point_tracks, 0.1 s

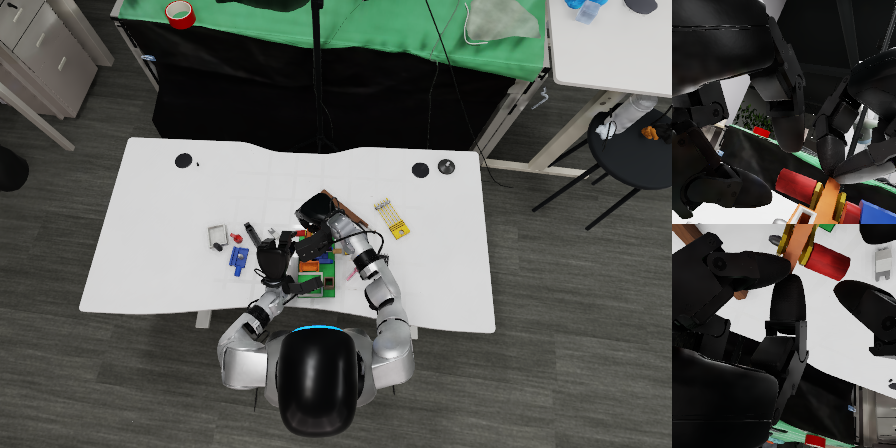R -73 6 1047, -15 35 93, -81 -58 8, 0, tips 6 84 128, 5 91 124, -42 45 65. L -120 41 1040, 21 -61 76, -4 77 64, 29, tips 14 -66 127, 12 -102 132, -36 -43 61. Camera 1091, 0 -36 -93
0: (314.2, 209.8, 0.936)
1: (312.7, 228.2, 1.046)
2: (307.0, 224.0, 1.048)
3: (0.006, 0.084, 0.128)
4: (0.005, 0.091, 0.124)
5: (-0.042, 0.045, 0.065)
10: (278.8, 268.9, 0.949)
11: (293.2, 245.1, 1.056)
12: (292.6, 231.9, 1.024)
13: (0.014, -0.066, 0.127)
14: (0.012, -0.102, 0.132)
15: (-0.036, -0.043, 0.061)

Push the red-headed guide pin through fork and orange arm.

0: (314.1, 209.8, 0.936)
1: (312.7, 228.2, 1.046)
2: (307.0, 224.1, 1.048)
10: (277.6, 269.7, 0.946)
11: (292.2, 246.2, 1.055)
12: (291.4, 231.5, 1.019)
15: (-0.036, -0.043, 0.060)
